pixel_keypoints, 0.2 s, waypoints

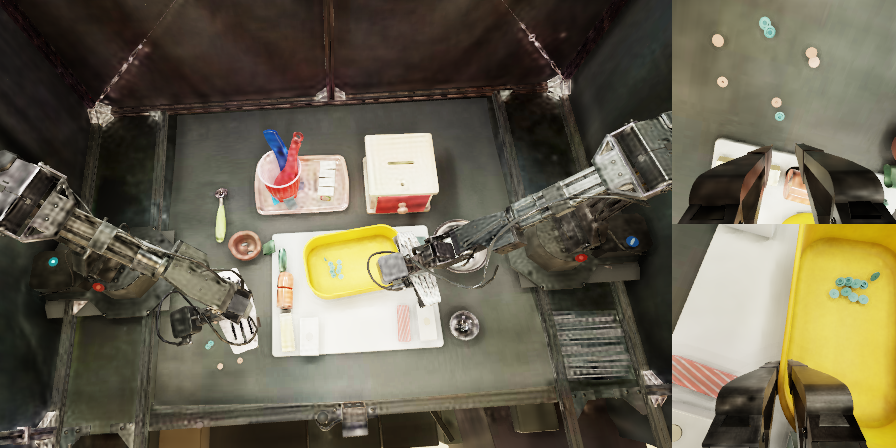R 110 129 941, -53 45 72, -32 -89 32, 5. L -175 189 903, -2 35 94, -32 -89 33, 19. Camera 976, -1 -36 -93

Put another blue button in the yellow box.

R590558500553597501551585499 L401630520411633516415656518
